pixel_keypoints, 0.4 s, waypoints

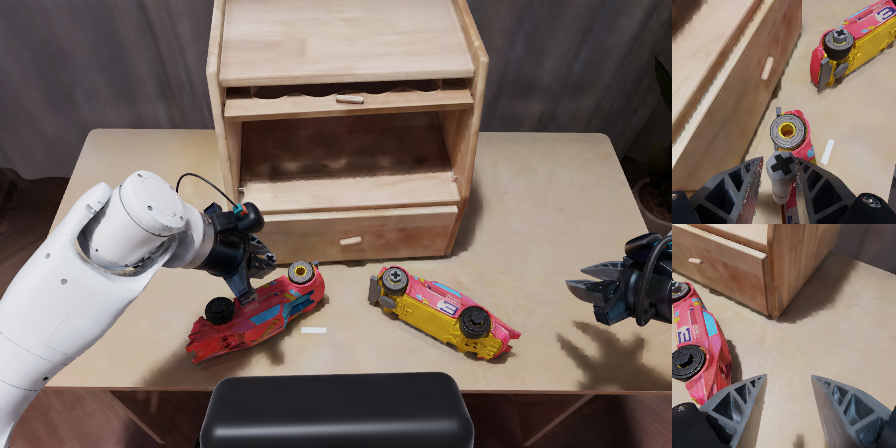R 361 83 758, -43 -5 90, 81 -47 35, 32. L -107 58 791, 49 23 84, 40 79 -45, 20. Camera 853, 1 -58 -81

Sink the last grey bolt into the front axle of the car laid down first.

R828606500734599499758570501 L384549515442572517436558506
